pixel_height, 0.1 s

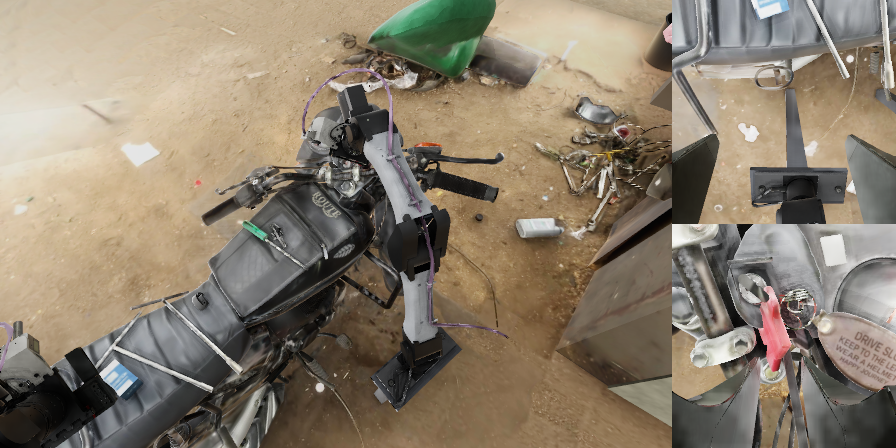R 63 737 643, -17 85 51, 26 -46 85, 28. L -407 657 38, -29 88 38, 78 -1 62, 87. Camera 960, 0 86 51, 100 0 0

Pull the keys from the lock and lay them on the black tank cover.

R357155216501500500499 L082410303500500500500
